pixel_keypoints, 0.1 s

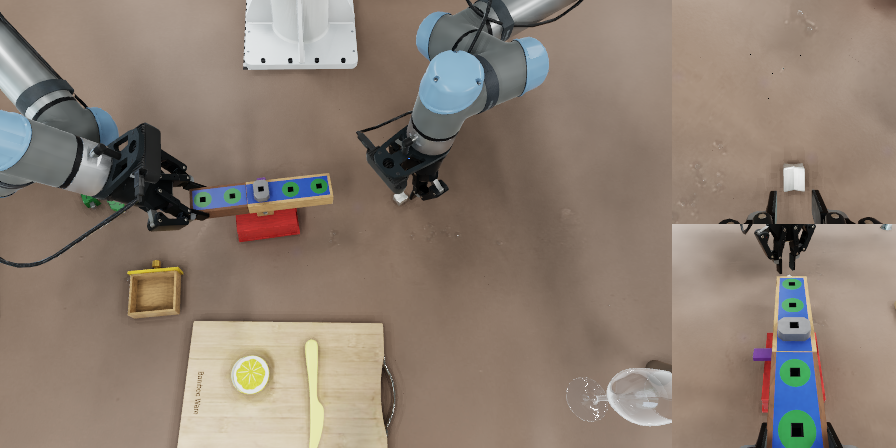R -233 -37 774, 61 22 76, 15 91 -38, 49. L 141 -71 870, -4 39 92, -59 -75 29, 33. Camera 803, 4 -39 -92

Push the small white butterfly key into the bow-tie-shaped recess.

R301438500365457490366479510 L583400508564435506579462508
